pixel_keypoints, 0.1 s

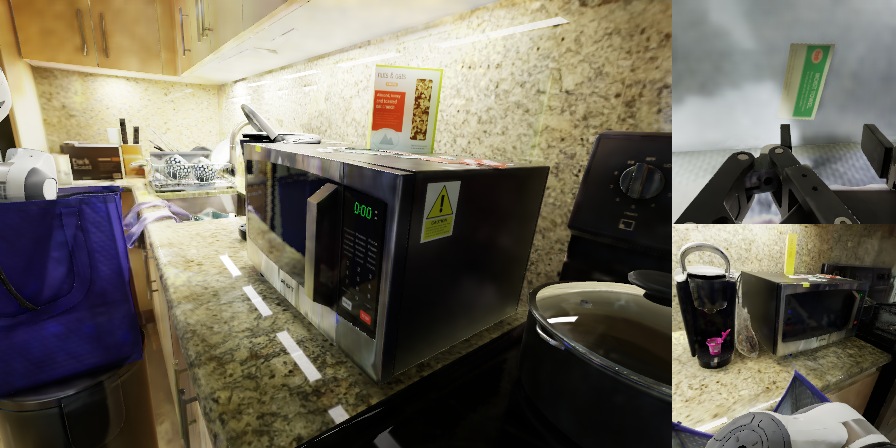R -697 182 751, -8 99 10, -85 -1 -53, 55. Camera 328, 5 -96 -28

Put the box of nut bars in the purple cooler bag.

R198535495223608503176614497
